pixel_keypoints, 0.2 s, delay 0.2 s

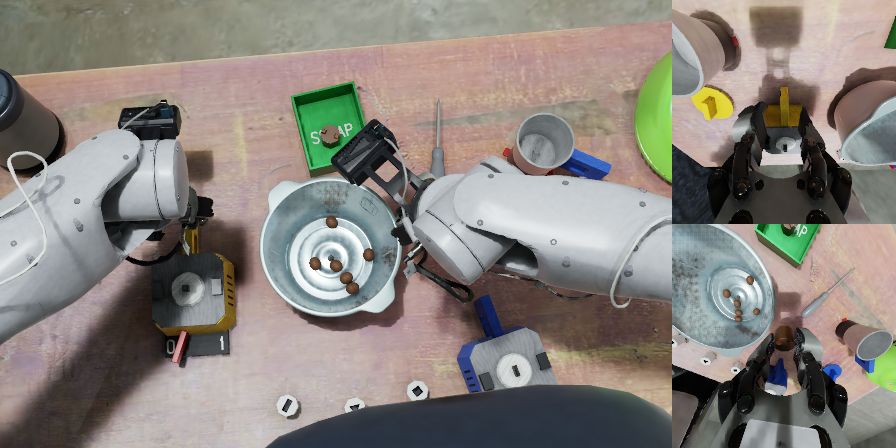R 96 -20 964, -14 -7 99, 72 -69 6, 27. L -196 -9 1014, 0 13 99, 100 -7 1, 40. Camera 1082, 0 -22 -98

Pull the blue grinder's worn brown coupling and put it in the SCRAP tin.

R581438515548435512561419511 L326468500372488500320492500
